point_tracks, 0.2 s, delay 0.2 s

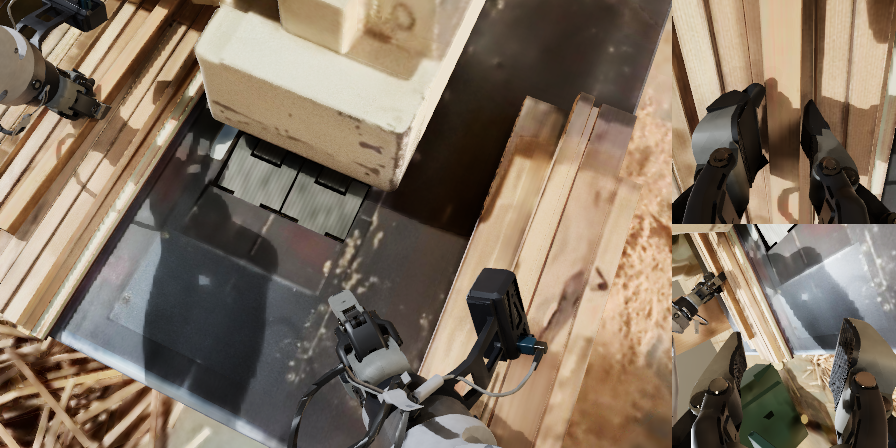R 15 92 545, -28 -37 88, 35 82 46, 59. L -324 -158 810, 16 4 99, 89 43 -16, 22. Camera 764, 0 -34 -94
0: (403.3, 412.8, 0.438)
1: (337.2, 292.1, 0.526)
2: (367.3, 357.9, 0.563)
10: (34.8, 81.7, 0.692)
11: (106.0, 112.2, 0.807)
12: (80.1, 99.6, 0.813)

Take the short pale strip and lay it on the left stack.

0: (403.3, 412.8, 0.438)
1: (337.1, 291.8, 0.526)
2: (367.4, 358.1, 0.563)
10: (33.7, 81.6, 0.693)
11: (113.4, 116.4, 0.806)
12: (69.9, 95.4, 0.816)
